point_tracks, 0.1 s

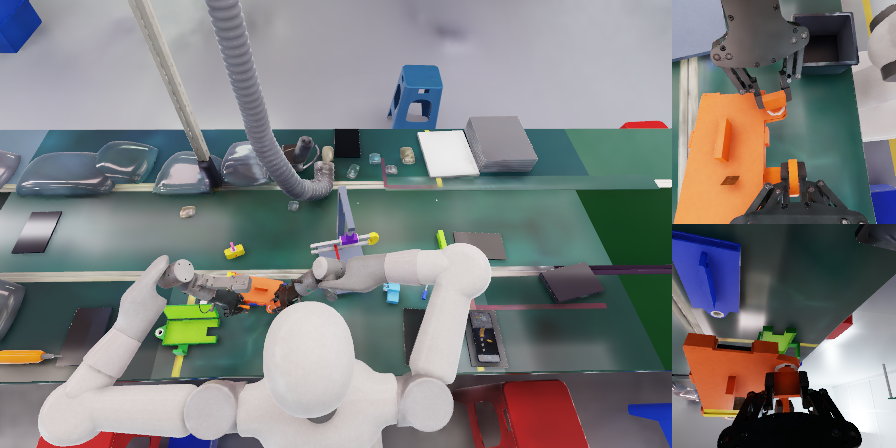R -187 252 1110, -66 51 56, 22 84 -50, 25. L -280 255 1084, 53 49 69, -2 82 -57, 8. Camera 1244, 2 -55 -84
0: (299.0, 289.3, 1.043)
1: (275.0, 298.0, 1.122)
2: (277.0, 311.7, 1.099)
10: (214.1, 293.7, 1.001)
11: (243.5, 312.1, 1.076)
12: (245.0, 303.4, 1.092)

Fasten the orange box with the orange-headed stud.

0: (299.7, 293.1, 1.036)
1: (276.4, 302.6, 1.113)
2: (276.2, 308.9, 1.102)
10: (214.1, 293.7, 1.001)
11: (243.7, 310.9, 1.078)
12: (244.8, 304.6, 1.089)
